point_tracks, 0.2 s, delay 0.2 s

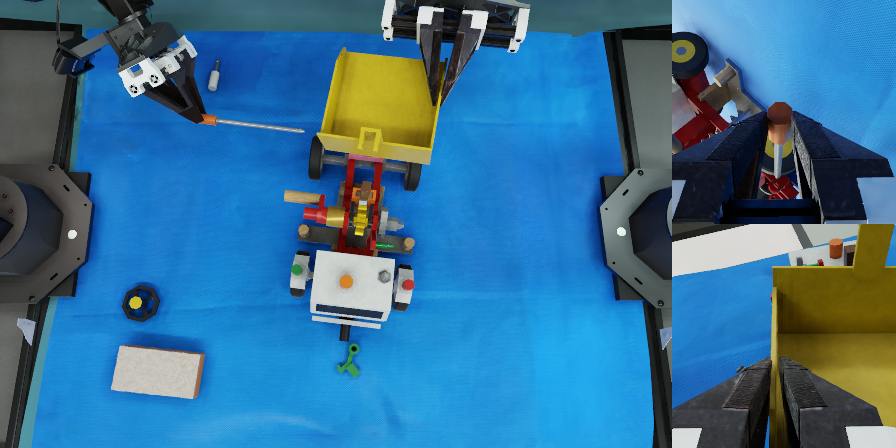R 117 -145 510, -16 99 4, -97 -17 17, 3. L -198 -154 639, 41 77 48, 2 -54 84, 12. Camera 657, 1 -23 -97
0: (459.0, -14.3, 0.505)
1: (450.8, 95.2, 0.508)
2: (430.3, 92.9, 0.512)
10: (141.8, 30.1, 0.581)
11: (197.6, 110.4, 0.653)
12: (191.2, 118.0, 0.626)

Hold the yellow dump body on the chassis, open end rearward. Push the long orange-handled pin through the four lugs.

0: (435.8, 20.1, 0.551)
1: (435.4, 116.2, 0.535)
2: (418.4, 114.4, 0.536)
10: (141.8, 30.2, 0.581)
11: (196.3, 111.9, 0.648)
12: (192.3, 116.6, 0.631)
